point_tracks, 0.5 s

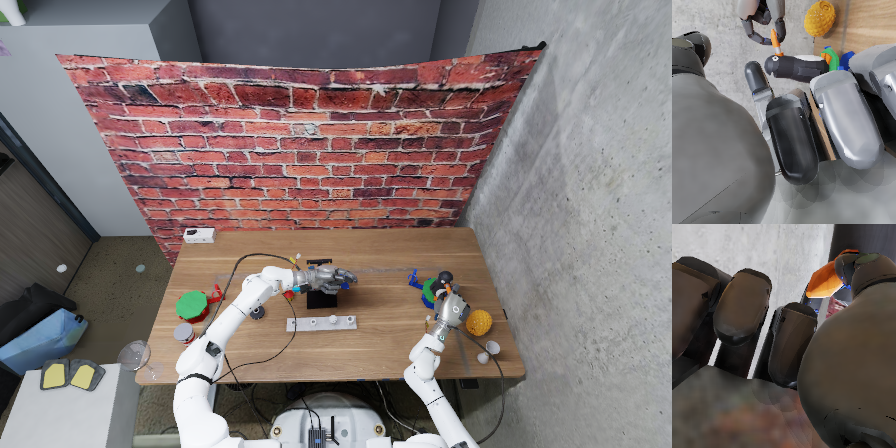R 423 250 1275, 33 -12 93, -75 56 34, 14, tips -60 -151 226, -59 -174 226, -30 -140 134, -6 -137 140, 10 -146 127. L 57 200 1187, 82 31 -48, 46 15 88, 30, tips -59 150 218, -58 190 219, -28 153 120, -7 157 116, 12 162 110. Camera 1339, -1 -65 -76
0: (448.1, 301.5, 1.163)
1: (452.9, 288.5, 1.269)
2: (445.1, 293.0, 1.281)
3: (-0.060, -0.151, 0.226)
4: (-0.059, -0.174, 0.226)
5: (-0.030, -0.140, 0.134)
6: (-0.006, -0.137, 0.140)
7: (0.010, -0.146, 0.127)
10: (324.8, 268.6, 1.245)
11: (355.4, 281.3, 1.209)
12: (349.4, 281.2, 1.165)
13: (-0.059, 0.150, 0.218)
14: (-0.058, 0.190, 0.219)
15: (-0.028, 0.153, 0.120)
16: (-0.007, 0.157, 0.116)
17: (0.012, 0.162, 0.110)

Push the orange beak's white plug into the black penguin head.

0: (449.2, 301.0, 1.159)
1: (452.6, 288.7, 1.267)
2: (448.0, 291.3, 1.274)
5: (-0.030, -0.139, 0.134)
10: (324.8, 268.6, 1.245)
11: (355.6, 281.3, 1.210)
12: (349.2, 281.2, 1.164)
13: (-0.059, 0.151, 0.218)
